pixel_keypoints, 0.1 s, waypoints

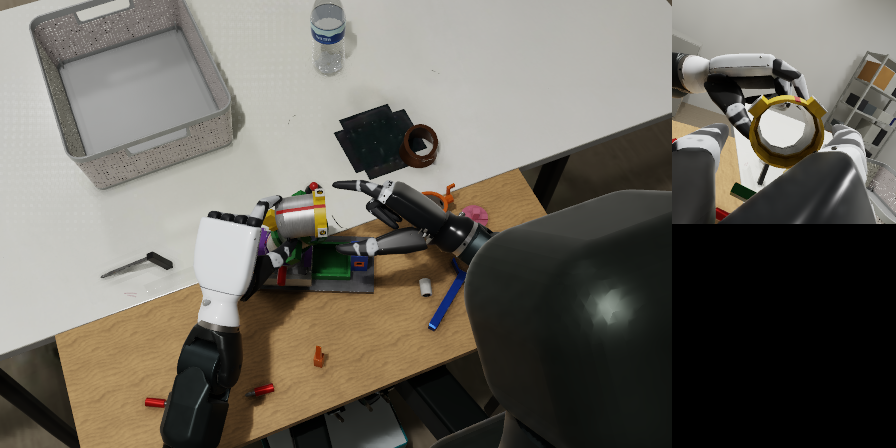R 3 -13 980, -99 5 -14, -5 -100 3, 74, tips -18 24 217, -11 112 212, -21 60 145, -42 70 137, -64 81 133. L -72 -8 990, 74 -49 46, -28 -85 -44, 57, tips 22 77 187, 16 152 183, 26 99 132, 45 106 120, 66 117 112. Camera 1107, 0 -48 -88

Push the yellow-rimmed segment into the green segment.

R576476505495537505489429504t500501500i500499500 L378556500445478511452506490i500500500
